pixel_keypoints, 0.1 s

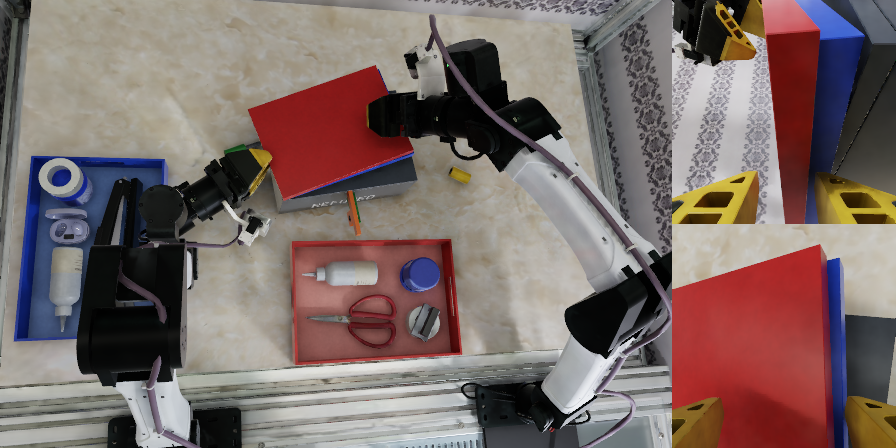R 85 -182 792, -61 -23 76, 79 -23 57, 61. L -115 -100 773, 79 -56 27, -18 21 96, 26. Camera 860, 19 -21 -96

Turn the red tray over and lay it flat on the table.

R611340503537335507571329502 L361465500426410497427398503
